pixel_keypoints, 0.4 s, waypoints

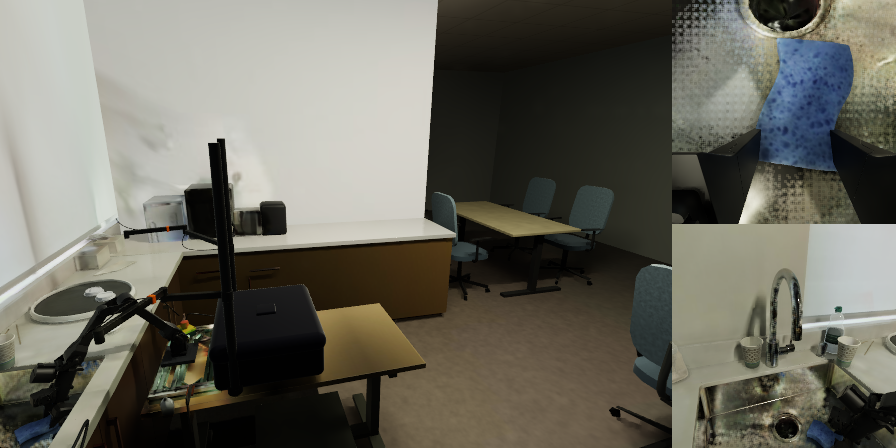R -1054 728 1284, -26 95 -16, -83 -14 55, 54. Camera 884, 0 -97 -26

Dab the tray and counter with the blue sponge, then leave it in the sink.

R228747501219803503213791499
